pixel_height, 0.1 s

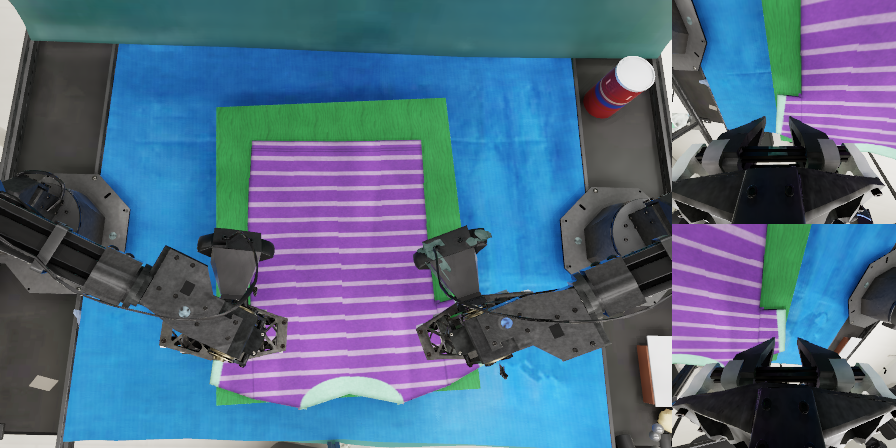R 214 677 15, 25 96 8, 92 -27 30, 33. L -144 679 2, -26 97 1, 97 26 -5, 33. Camera 816, 2 97 23, 100 -2 0

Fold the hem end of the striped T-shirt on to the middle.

R470317118500503499501 L220332120500504500501
